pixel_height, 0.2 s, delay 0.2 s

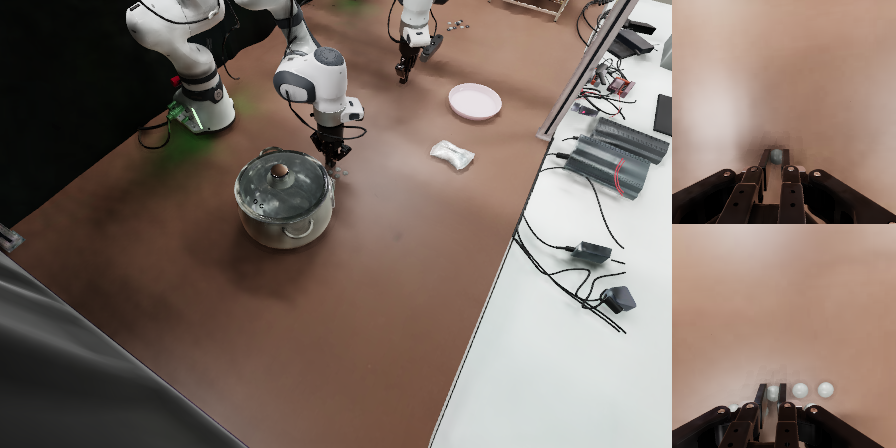R -12 834 772, 0 100 -1, 83 0 -55, 15. L 256 831 1180, 1 100 1, -57 1 -82, 15. Camera 855, 0 84 54, 100 0 0

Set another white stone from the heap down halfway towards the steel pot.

R331162018500500500515 L404081018499500501516
